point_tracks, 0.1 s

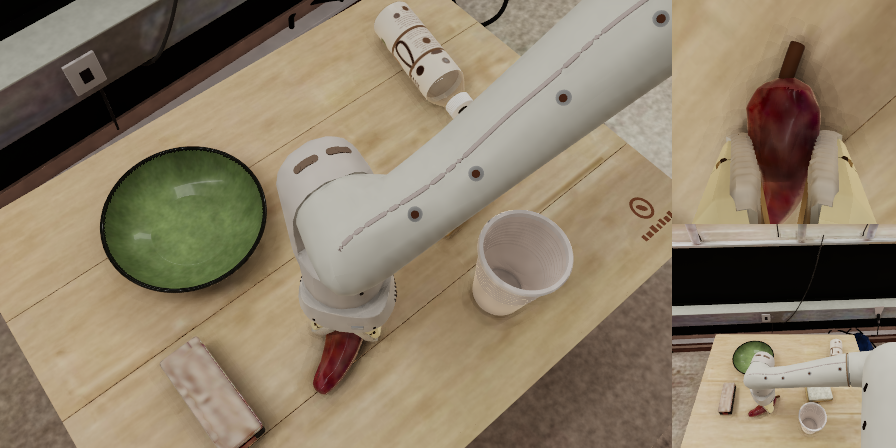R 11 125 708, 0 46 89, 99 14 -7, 47. Camera 704, 1 -46 -89
0: (347.5, 292.9, 0.602)
1: (317.7, 324.9, 0.710)
2: (373.4, 333.7, 0.706)

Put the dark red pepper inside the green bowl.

0: (344.5, 281.8, 0.583)
1: (333.2, 319.2, 0.690)
2: (352.6, 322.6, 0.688)
